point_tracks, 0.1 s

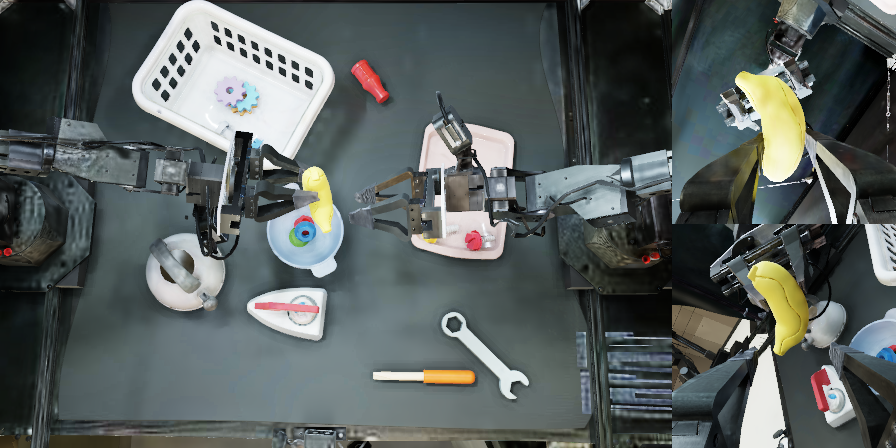R 31 -22 782, -98 3 19, 16 -40 90, 56. L -31 -47 774, 98 12 14, 0 -74 67, 30. Camera 998, -1 -21 -98
0: (457.7, 203.3, 0.759)
1: (356.7, 218.1, 0.748)
2: (364.5, 195.4, 0.817)
10: (214.2, 174.2, 0.758)
11: (311.8, 172.9, 0.791)
12: (310.9, 200.9, 0.758)

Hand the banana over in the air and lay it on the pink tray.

0: (442.2, 206.0, 0.770)
1: (342.6, 217.7, 0.751)
2: (349.3, 195.7, 0.821)
10: (214.2, 175.7, 0.759)
11: (311.4, 183.0, 0.782)
12: (311.0, 194.1, 0.768)
